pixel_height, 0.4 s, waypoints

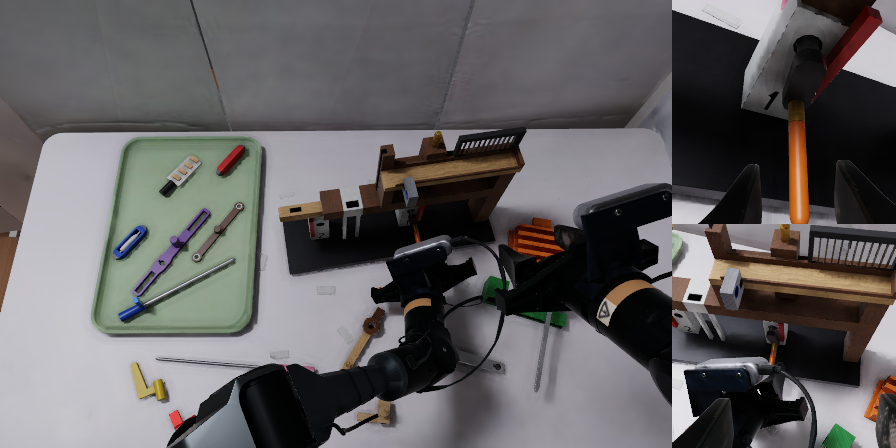R 214 535 216, -25 66 71, 95 1 32, 62. L 137 814 320, 8 46 88, 89 -43 15, 32. Camera 864, 0 91 41, 100 0 0

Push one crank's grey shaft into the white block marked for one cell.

R535246329500500500501 L421252052500501500500
